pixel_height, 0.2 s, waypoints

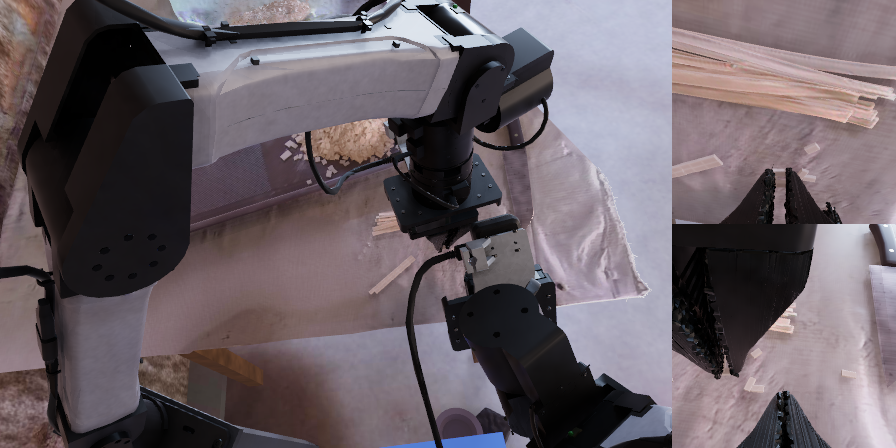R 62 517 204, -13 48 87, 98 -4 17, 2. L 27 513 232, -1 98 -19, 96 6 26, 8. Camera 536, -16 88 45, 98 18 0

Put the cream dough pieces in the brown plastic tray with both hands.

R434237062504491504498 L402221068506501495497
